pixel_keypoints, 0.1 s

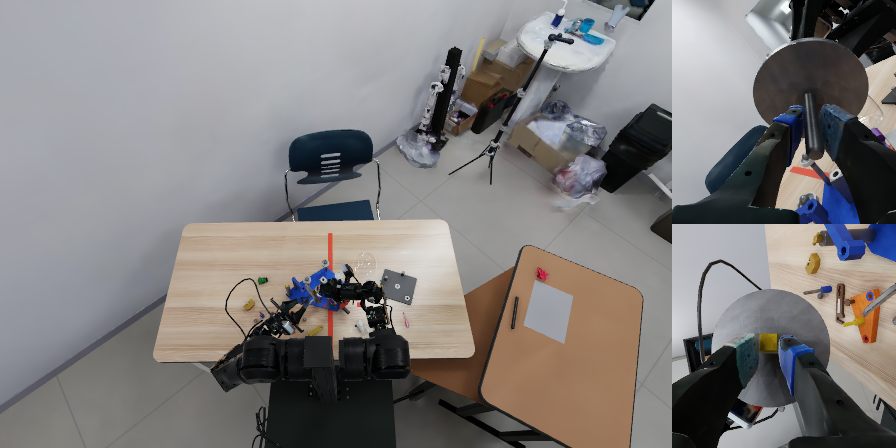R -62 230 1217, -90 5 43, 39 55 74, 12. L -103 263 1212, 77 -63 5, 60 75 28, 11. Camera 1359, -1 -53 -85

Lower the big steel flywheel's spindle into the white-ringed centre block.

R514600500481597504483601496 L441647501472620503464607500
